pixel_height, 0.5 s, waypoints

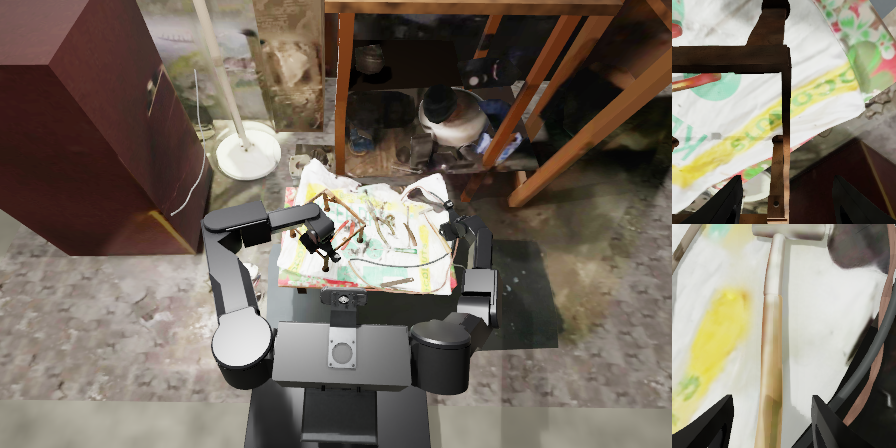R 428 1184 666, -19 90 40, 91 0 42, 44. L -73 1085 560, -19 96 21, -75 0 -66, 49. Camera 1262, 0 86 51, 100 0 0

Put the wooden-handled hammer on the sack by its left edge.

R443234047499500500499 L314246142500499500499
